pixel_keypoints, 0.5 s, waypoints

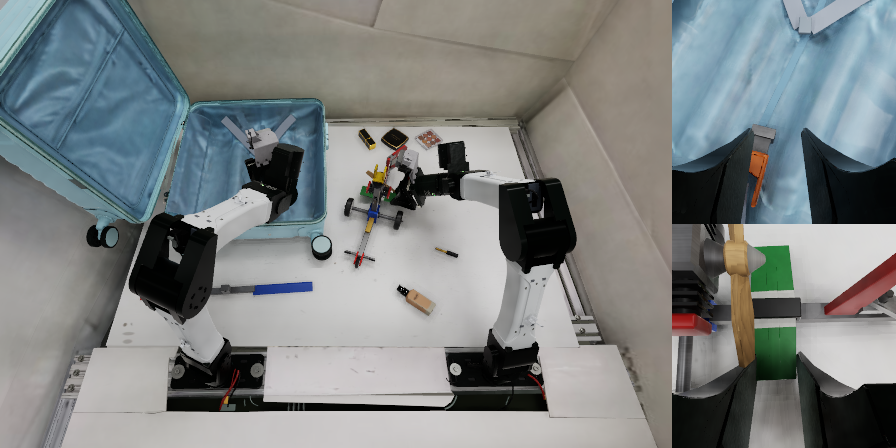R 167 -76 990, -81 2 58, 32 -81 48, 32. L -183 -118 913, -42 -46 78, 90 -35 28, 40. Camera 850, -1 -51 -86

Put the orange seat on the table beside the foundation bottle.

R600455500557469503561451498 L432460467440463493422467500
